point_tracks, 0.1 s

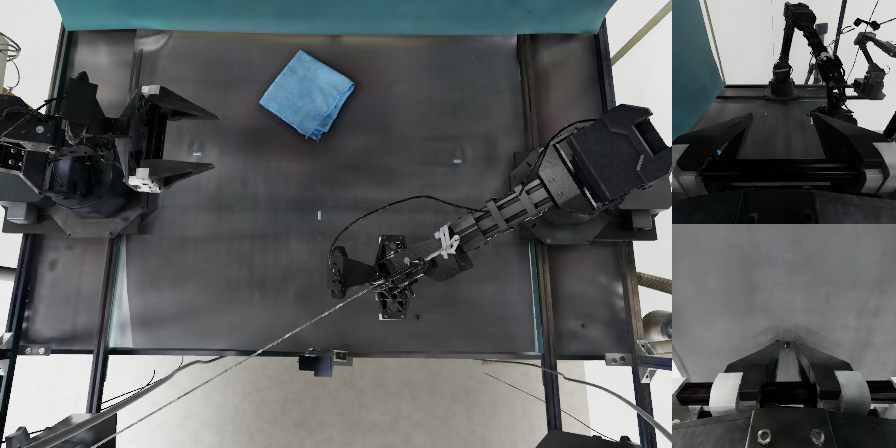R 104 114 910, 0 22 98, 1 -98 22, 14. L -188 -123 674, 100 3 0, -3 97 -23, 69. Camera 925, 0 -22 -98
0: (395.9, 274.9, 0.793)
1: (388.5, 290.0, 0.906)
2: (388.3, 273.0, 0.913)
10: (126.4, 138.1, 0.674)
11: (205.2, 169.3, 0.664)
12: (210.8, 112.8, 0.684)

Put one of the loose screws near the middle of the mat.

0: (396.0, 274.8, 0.795)
1: (389.0, 288.0, 0.910)
2: (388.8, 274.1, 0.916)
10: (126.5, 138.1, 0.674)
11: (205.2, 169.2, 0.664)
12: (210.9, 112.8, 0.684)
